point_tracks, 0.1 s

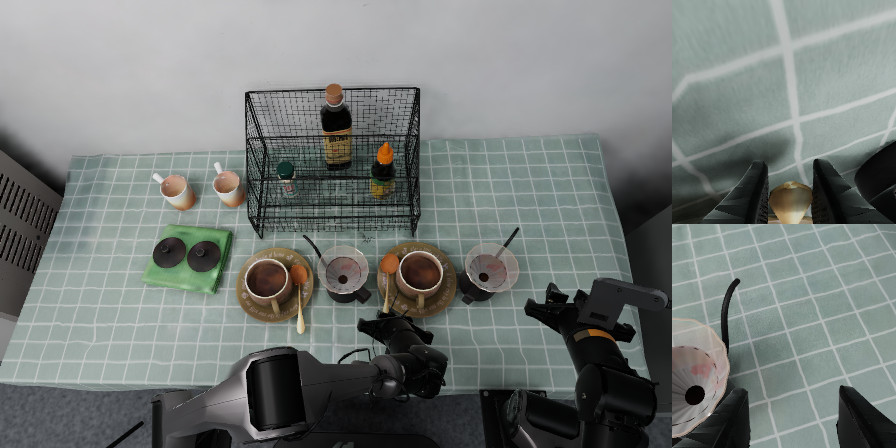R 373 114 670, 24 -36 90, 96 24 -16, 36. L 101 192 845, -15 -15 98, -96 -23 -18, 16. Camera 873, -5 -43 -90
0: (588.9, 340.2, 0.562)
1: (547.9, 289.9, 0.674)
2: (584.0, 299.2, 0.665)
10: (403.5, 343.5, 0.727)
11: (377.0, 316.4, 0.841)
12: (393.6, 319.7, 0.848)

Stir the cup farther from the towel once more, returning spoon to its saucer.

0: (588.9, 340.2, 0.562)
1: (548.0, 290.0, 0.674)
2: (583.9, 299.2, 0.665)
10: (402.6, 345.9, 0.731)
11: (379.4, 318.6, 0.845)
12: (388.4, 320.5, 0.849)
